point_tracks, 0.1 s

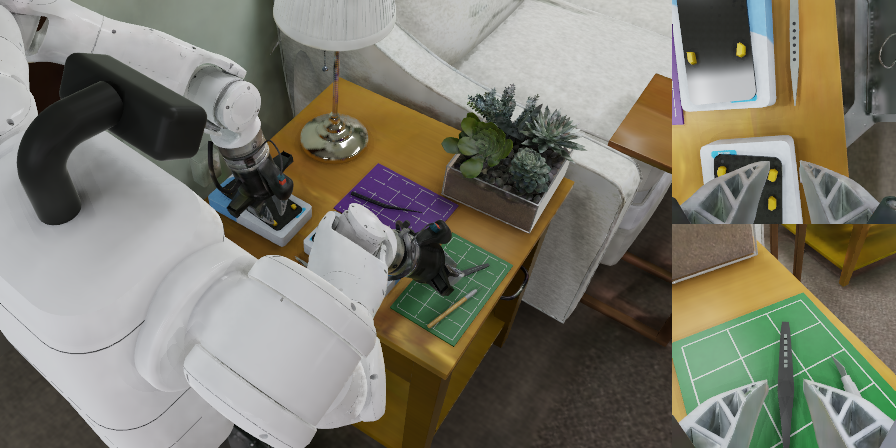R 215 88 1312, 68 20 71, 40 70 -59, 31. L -113 -19 1291, 21 59 78, -63 70 -35, 20. Camera 1089, 0 -64 -77
0: (413.1, 261.3, 1.227)
1: (445.6, 261.7, 1.327)
2: (459.2, 282.0, 1.297)
10: (254.0, 170.9, 1.198)
11: (266.7, 221.3, 1.284)
12: (281.2, 206.0, 1.298)

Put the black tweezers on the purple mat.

0: (415.0, 261.5, 1.231)
1: (447.1, 261.7, 1.331)
2: (461.0, 282.5, 1.301)
10: (254.0, 170.8, 1.198)
11: (266.8, 221.2, 1.284)
12: (281.3, 206.0, 1.298)
